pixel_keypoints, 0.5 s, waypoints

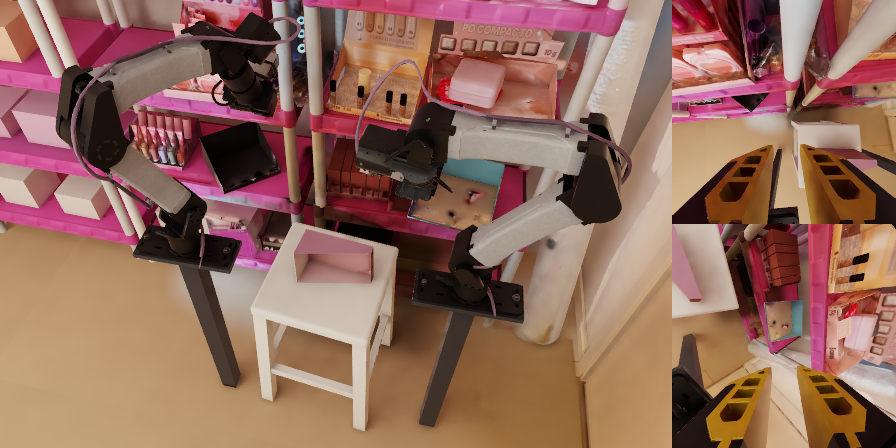R 162 -91 1027, 17 0 99, 28 -96 -5, 26. L -160 -242 1138, 12 19 97, 96 24 -17, 26. Camera 1085, 0 -66 -76

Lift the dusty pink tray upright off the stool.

R524508532544517522535479525 L479384568497406564478398562
